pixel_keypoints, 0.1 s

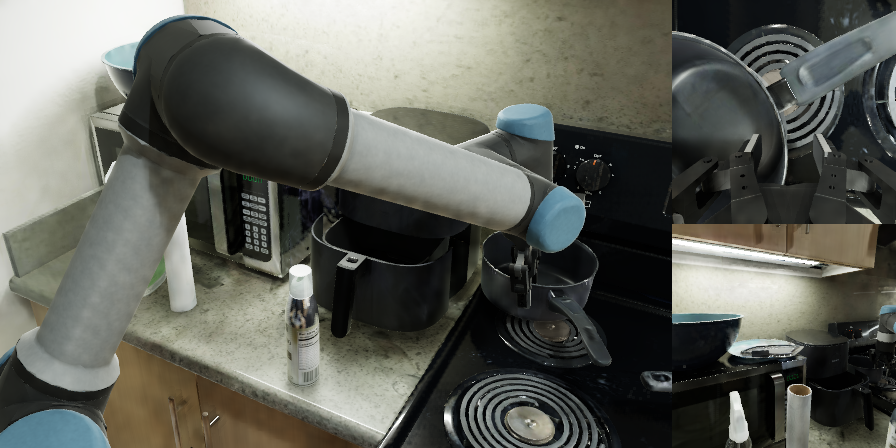R 308 105 1002, 15 86 48, -42 50 -76, 47. Camera 648, 0 -88 -48

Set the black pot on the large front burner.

R689501500693580499686614502
